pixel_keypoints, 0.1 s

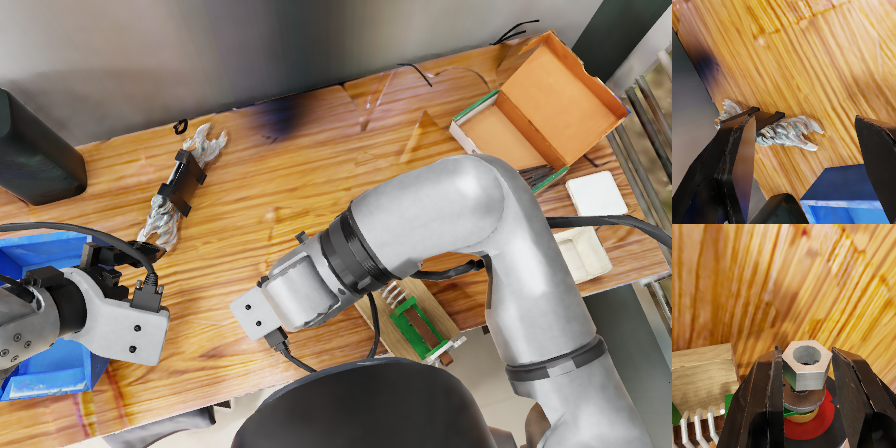R -27 56 656, -2 2 100, -56 -83 1, 26. L -191 56 564, 39 -13 91, -29 92 26, 55. Camera 698, 0 -31 -95

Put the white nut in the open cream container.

R473580500480578500472557500 L215629500308632501324528499
